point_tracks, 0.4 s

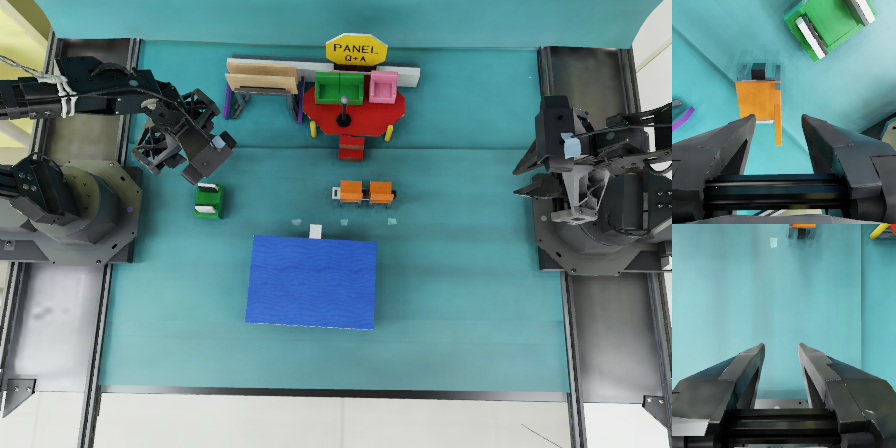R 273 -63 677, -47 18 86, 3 -97 22, 25. L -260 -133 824, 0 24 97, -66 73 -18, 34. Camera 869, 0 -22 -97
0: (599.7, 156.1, 0.574)
1: (521.7, 195.7, 0.672)
2: (520.0, 166.8, 0.682)
10: (168.0, 119.6, 0.707)
11: (180.7, 160.8, 0.819)
12: (202.3, 139.5, 0.829)

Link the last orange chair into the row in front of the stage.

0: (599.7, 155.8, 0.574)
1: (521.8, 195.7, 0.672)
2: (520.0, 166.4, 0.682)
10: (171.7, 125.0, 0.723)
11: (182.9, 165.0, 0.834)
12: (204.4, 144.0, 0.845)
